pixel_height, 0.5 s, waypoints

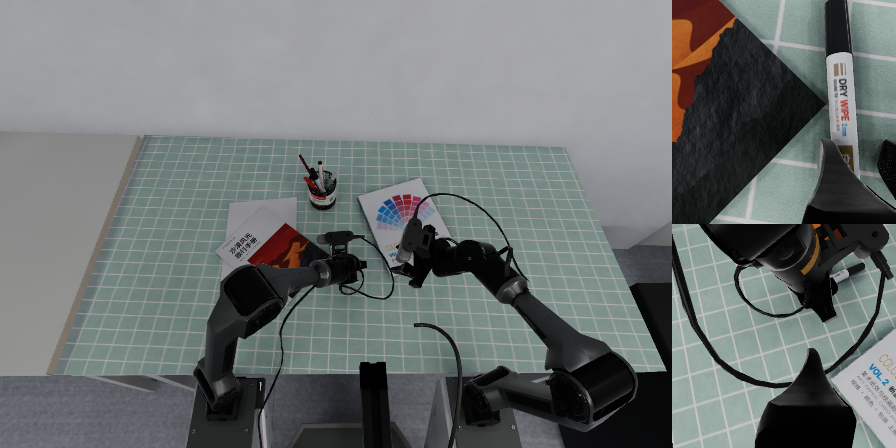R 142 747 358, -57 78 25, 33 -7 94, 50. L 1 931 428, -6 89 46, 100 2 9, 30. Camera 949, 0 86 52, 100 0 0

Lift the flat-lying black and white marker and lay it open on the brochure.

R399259202500502500499 L336266010499499501470
